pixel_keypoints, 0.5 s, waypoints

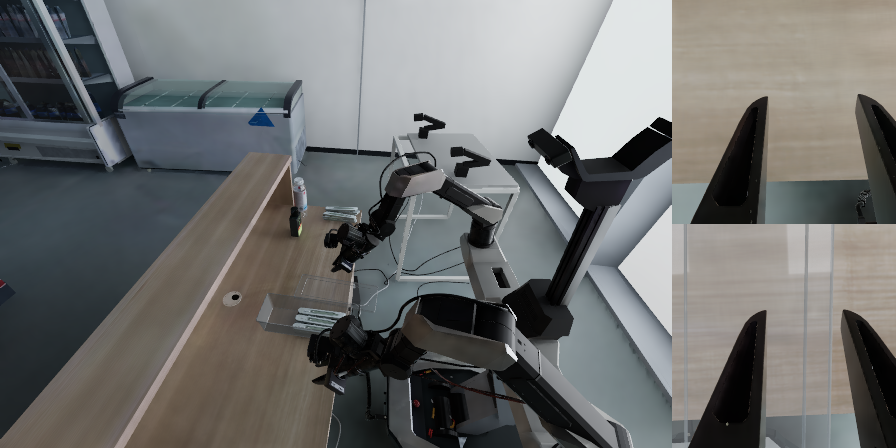R -6 148 1040, -61 54 58, 18 -62 77, 27. L -44 356 721, -70 47 53, 17 -62 77, 33. Camera 864, 0 -78 -62

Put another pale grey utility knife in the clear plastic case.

R523509571500539571501529562 L518704500484703504479740496
